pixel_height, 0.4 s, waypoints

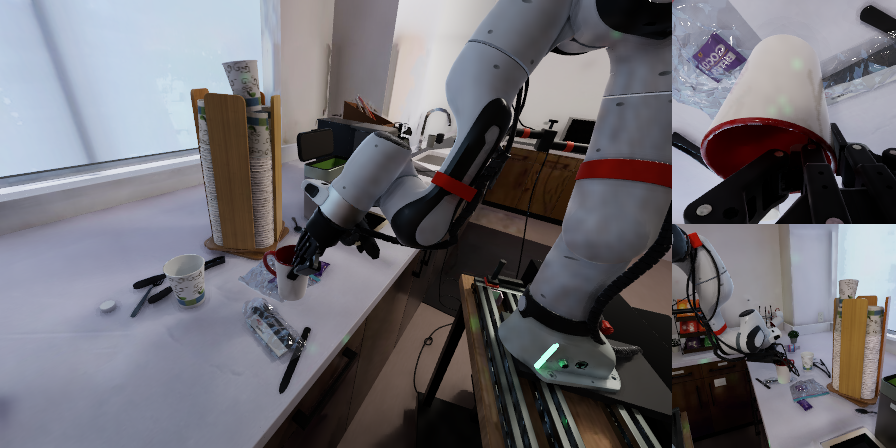R -62 384 475, -48 87 -1, 17 8 -98, 13. Camera 520, 4 47 88, 100 -8 0

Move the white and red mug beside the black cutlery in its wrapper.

R293285100500500500487
